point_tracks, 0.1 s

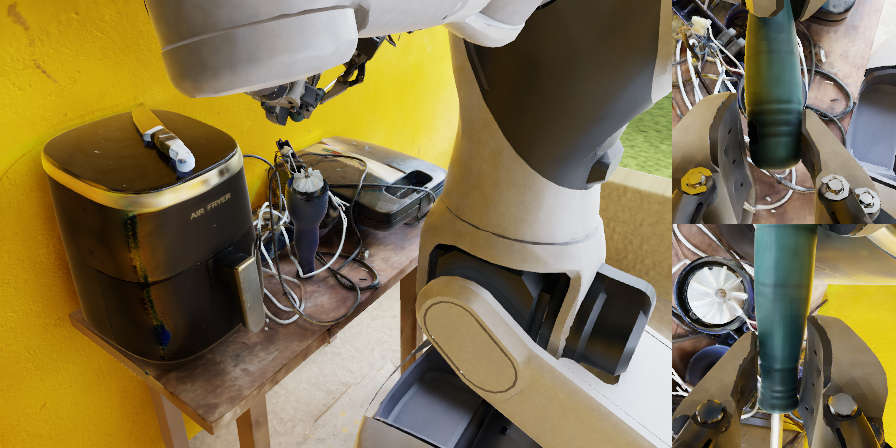R -30 -201 851, -55 83 7, -83 -55 -5, 19. L -55 -169 800, 25 14 96, 95 18 -27, 25. Camera 619, 0 -85 -52
0: (359.3, 30.7, 0.843)
1: (327.1, 102.9, 0.852)
2: (306.3, 88.9, 0.850)
10: (269.2, 77.3, 0.685)
11: (313.1, 111.6, 0.794)
12: (285.2, 108.0, 0.806)

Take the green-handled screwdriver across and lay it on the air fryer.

0: (359.3, 30.8, 0.843)
1: (322.0, 99.5, 0.851)
2: (311.4, 92.3, 0.850)
10: (270.4, 77.5, 0.685)
11: (307.3, 110.6, 0.797)
12: (294.8, 109.0, 0.803)
